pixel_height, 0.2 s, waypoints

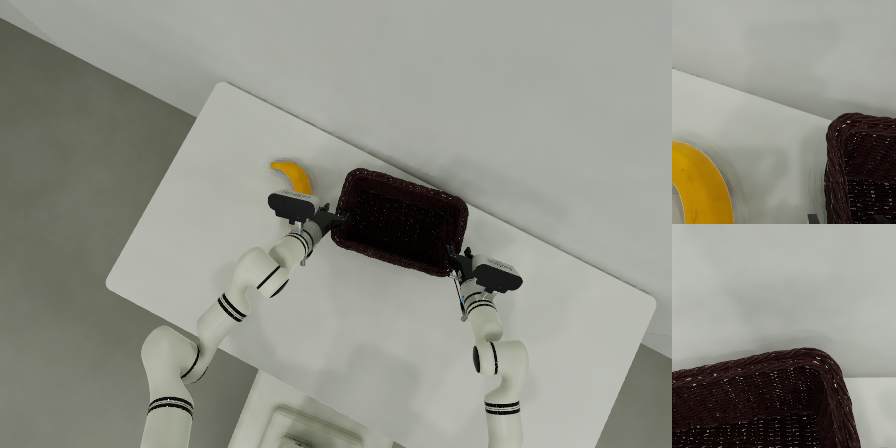R 286 1181 77, 0 76 65, 92 25 -30, 39. L 1 1177 168, 38 79 47, 92 -27 -28, 39. Camera 1292, 0 99 12, 100 0 0

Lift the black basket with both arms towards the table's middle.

R458247096500500500499 L340211099501500499499
